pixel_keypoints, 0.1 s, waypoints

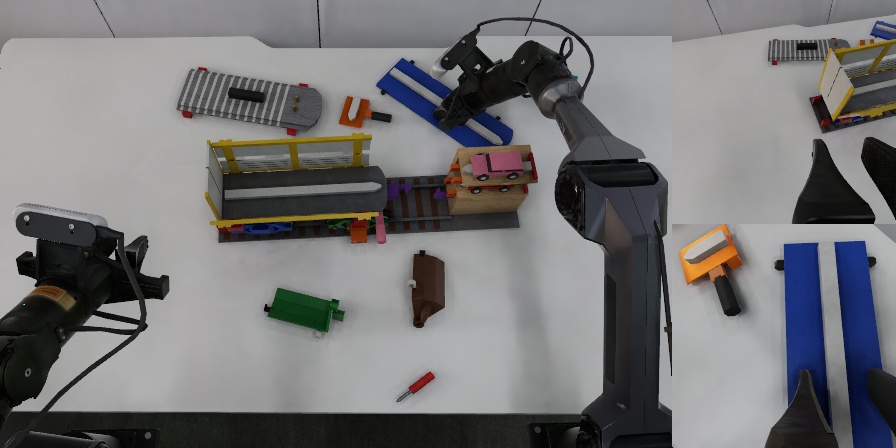R 204 -215 980, -38 4 92, 65 -70 30, 48. L -254 24 655, 14 -45 88, 98 16 -8, 32. Camera 845, -1 -38 -92

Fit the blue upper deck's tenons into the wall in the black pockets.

R654294501607326508615315494 L233615501313537501269525501
